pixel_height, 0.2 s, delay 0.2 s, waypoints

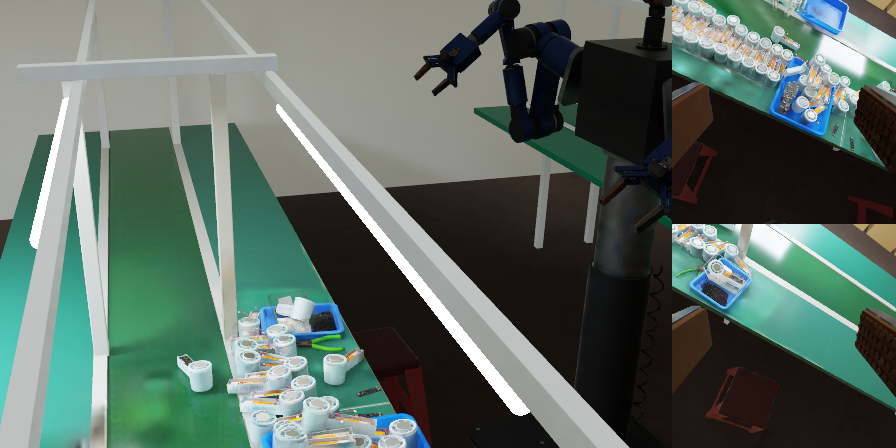R 253 499 2342, -74 63 -23, -55 -36 75, 75. L 493 516 1345, -75 63 -22, -50 -32 81, 75. Base. Camera 1104, 0 37 93, 100 0 0

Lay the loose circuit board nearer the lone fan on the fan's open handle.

R424102559498501499500 L614241542501501496500 B500500500
